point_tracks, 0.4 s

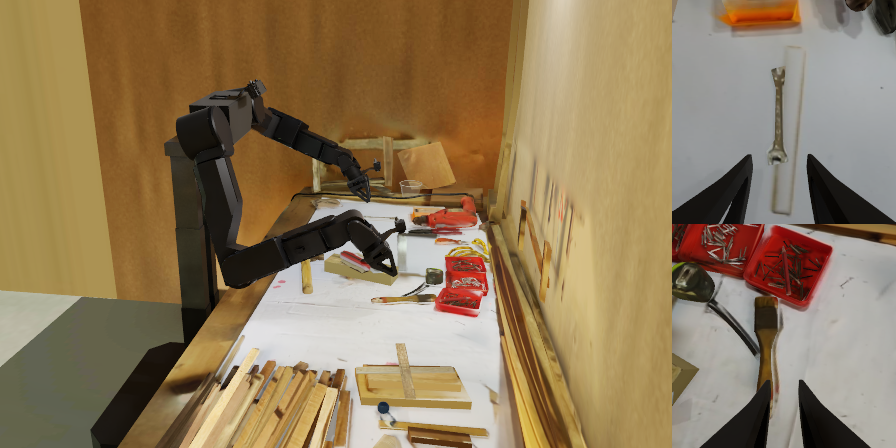R 149 122 1709, 61 73 31, 8 33 -94, 21. L 116 -97 2386, 50 83 24, -11 33 -94, 41. Camera 807, 0 -94 -34
0: (365.3, 237.5, 1.672)
1: (391.2, 267.3, 1.729)
2: (393.7, 273.6, 1.690)
10: (351.4, 169.8, 2.357)
11: (367.0, 200.1, 2.357)
12: (368.1, 195.2, 2.414)

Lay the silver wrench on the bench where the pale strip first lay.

0: (365.4, 237.5, 1.672)
1: (391.2, 267.1, 1.729)
2: (393.8, 273.6, 1.689)
10: (347.8, 169.0, 2.358)
11: (363.7, 199.2, 2.358)
12: (364.7, 194.1, 2.416)
